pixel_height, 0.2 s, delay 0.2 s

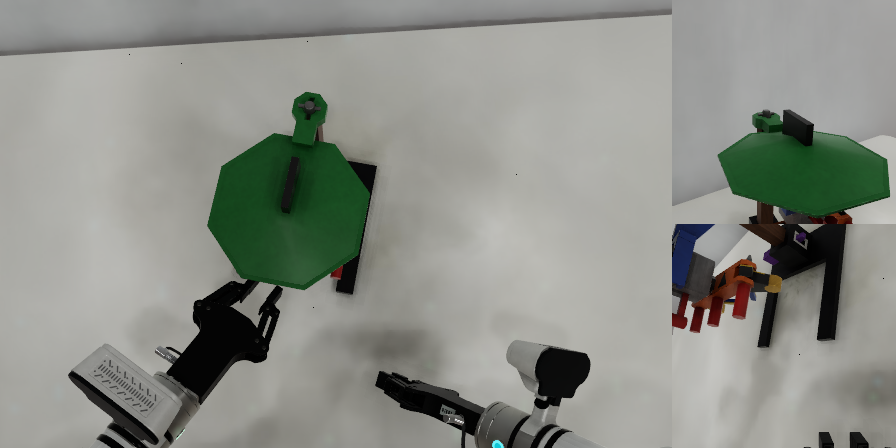R 65 976 107, -68 62 39, 68 74 2, 16. L -78 864 190, 52 32 79, 84 0 -55, 21. Camera 1038, 0 96 29, 100 0 0

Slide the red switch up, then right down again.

R391382062500500501499 L271282167501500500501
